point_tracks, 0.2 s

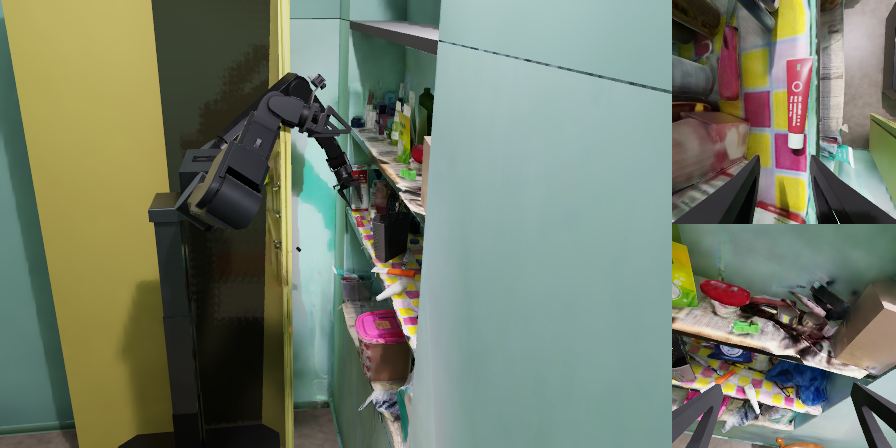R 12 -223 1484, 92 30 25, 24 7 -97, 99. L 70 -73 2237, 39 92 3, -92 39 3, 38. Camera 758, 0 -94 -34
0: (293.8, 113.1, 1.454)
1: (335.0, 132.4, 1.541)
2: (347.2, 128.6, 1.426)
10: (342.5, 173.0, 2.233)
11: (348.1, 206.8, 2.238)
12: (363.0, 200.5, 2.236)

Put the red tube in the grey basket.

10: (342.0, 172.9, 2.236)
11: (347.2, 206.8, 2.242)
12: (362.3, 200.5, 2.240)
